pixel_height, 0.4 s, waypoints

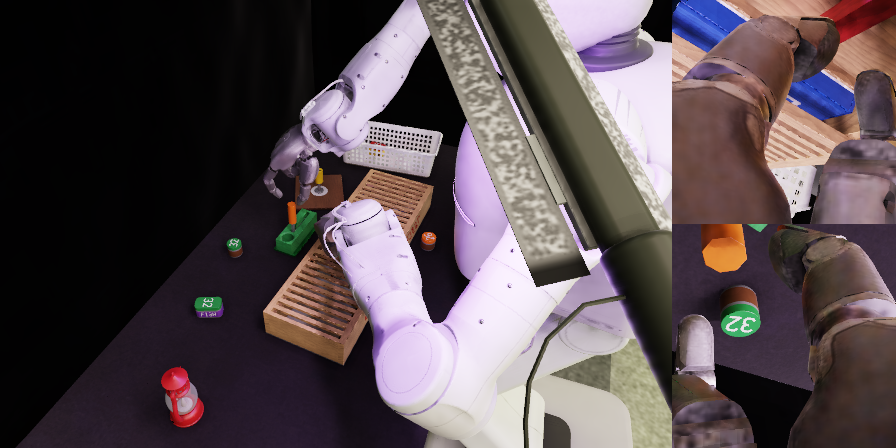R -95 666 855, 1 100 1, 87 -1 -49, 40, tips -51 -70 201, -48 -119 201, -26 -77 96, -5 -81 91, 14 -87 80. L 43 729 770, 21 94 28, -81 0 59, 16, tips -40 83 194, -39 105 192, -22 72 103, -2 75 100, 16 82 88. Camera 804, 0 66 75, 100 -1 0

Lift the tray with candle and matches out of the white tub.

R291196137500500500503t500500500i500501500 L357249056500500500502t500500500i500499500l500500500
